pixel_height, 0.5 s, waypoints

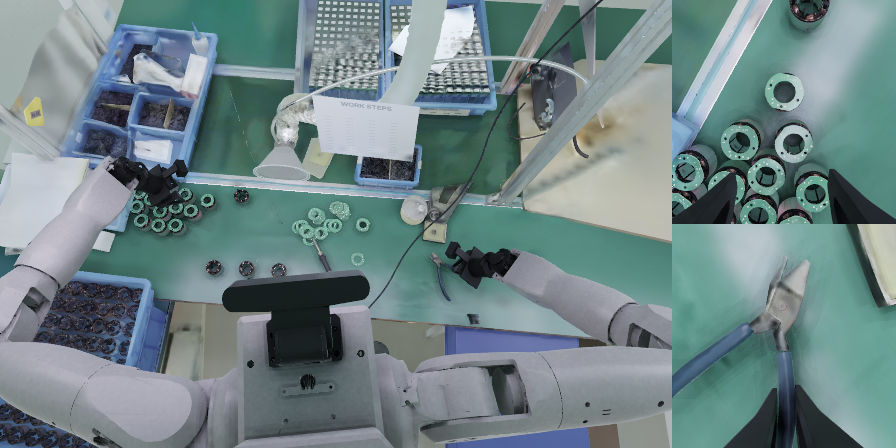R 350 1272 325, -40 90 19, 49 3 87, 11. L -479 1149 525, 33 93 15, 43 0 -90, 55. Camera 1306, -1 94 35, 100 1 0

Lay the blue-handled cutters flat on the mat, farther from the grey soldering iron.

R483260035499500499489 L177193157500500500501
